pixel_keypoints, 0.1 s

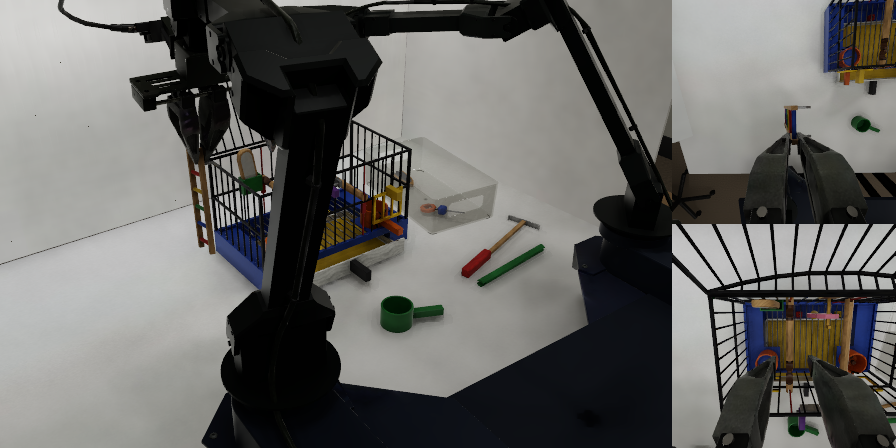R -87 -135 1145, -14 73 67, 81 -31 50, 34. L -168 -89 862, -9 79 60, 84 -27 47, 6. Camera 668, 0 -87 -50

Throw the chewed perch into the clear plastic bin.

R454286501434385502460374500 L362260503373392500359398503
